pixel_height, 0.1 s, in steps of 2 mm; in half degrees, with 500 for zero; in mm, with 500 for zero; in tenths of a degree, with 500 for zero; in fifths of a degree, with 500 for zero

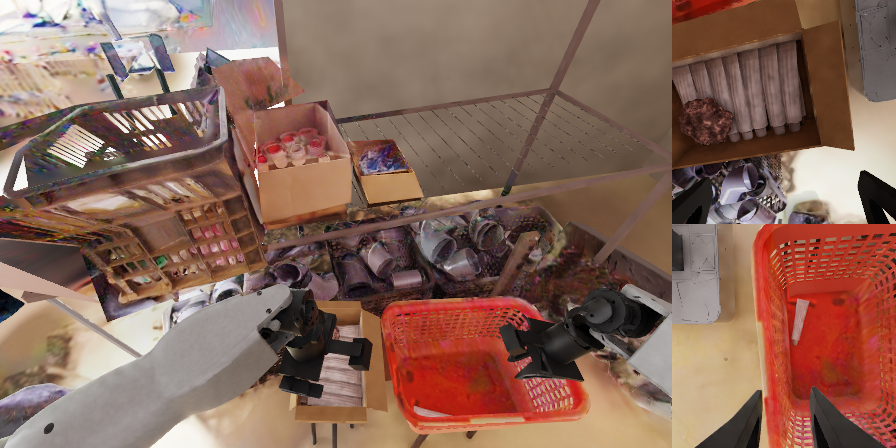R 348 636 259, -35 94 0, 1 0 100, 29. L -33 603 252, 15 99 6, -21 9 -97, 89. Base. Head 0 44. Camera 1437, 0 70 71, 100 0 0

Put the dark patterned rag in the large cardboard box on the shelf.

R518367401500500500499 L317364417 B510498502
